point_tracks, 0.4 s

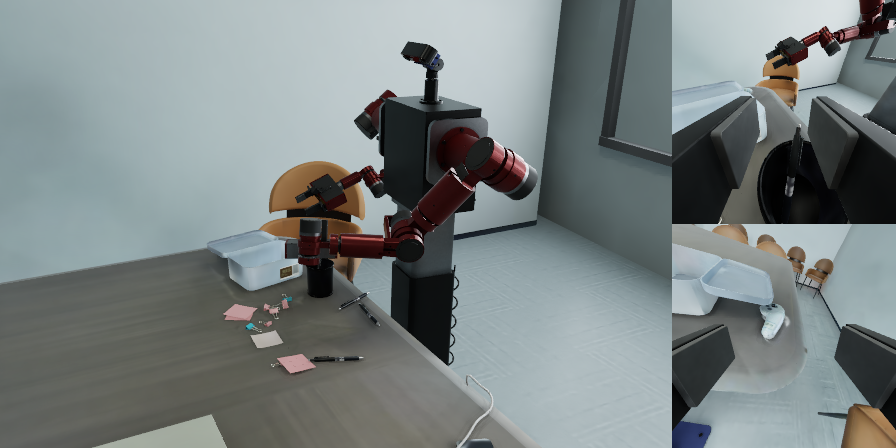R -121 -71 2383, -87 47 -16, -43 -55 71, 78. L -70 57 1941, 1 -14 99, 100 0 -1, 35. Camera 890, 0 -94 -34
0: (331.7, 190.4, 2.402)
1: (309.1, 212.0, 2.348)
2: (298.9, 198.2, 2.418)
10: (311.5, 249.6, 1.822)
11: (322.1, 242.6, 1.940)
12: (304.3, 242.7, 1.941)

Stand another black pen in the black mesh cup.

10: (311.5, 250.0, 1.817)
11: (321.8, 243.7, 1.936)
12: (304.4, 243.5, 1.936)
